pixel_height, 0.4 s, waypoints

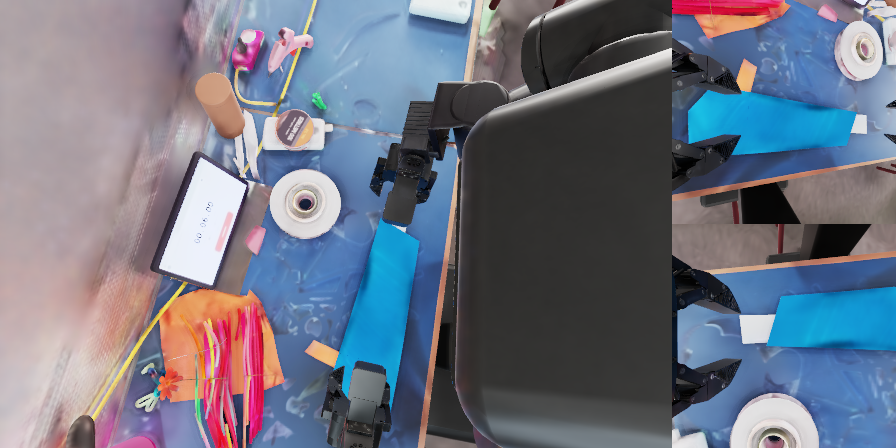R 126 856 287, -1 100 -4, -96 0 27, 64. L 43 848 -70, 9 90 43, 98 0 -20, 58. Camera 925, 0 97 25, 100 0 0

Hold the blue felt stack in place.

R400200065502496499499 L364374073498505501498
